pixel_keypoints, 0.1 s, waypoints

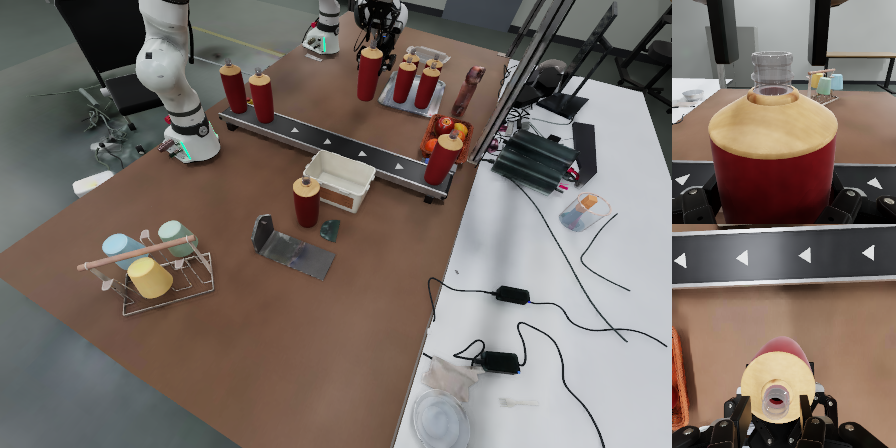R 133 -641 969, -5 58 81, -90 -37 21, 44. L 123 -575 1048, -43 85 -32, -90 -38 19, 78. Camera 772, 6 -59 -81

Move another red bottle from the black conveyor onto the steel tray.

R544164504549231502528223504 L544238495526266491540272498
